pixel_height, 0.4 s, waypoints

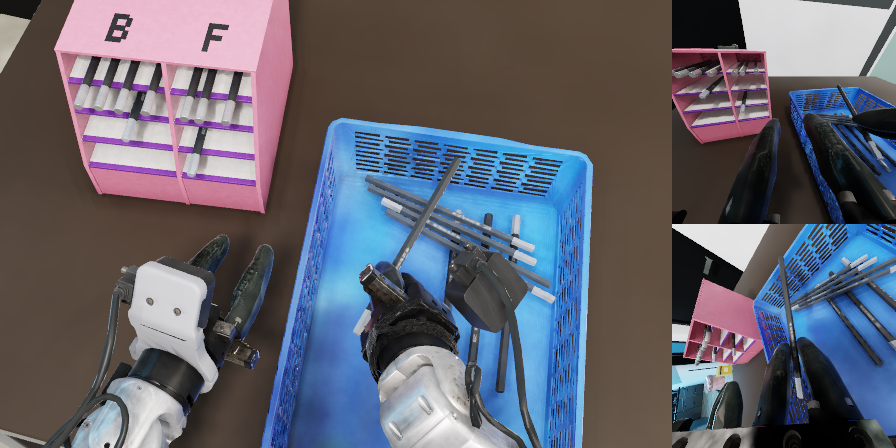R 45 622 266, -8 60 79, 73 58 -37, 7. L -76 596 276, 37 18 91, 93 -11 -36, 24. Camera 730, 0 89 45, 100 0 0

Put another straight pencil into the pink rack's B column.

R396266130506503510493 L281294139500509495501
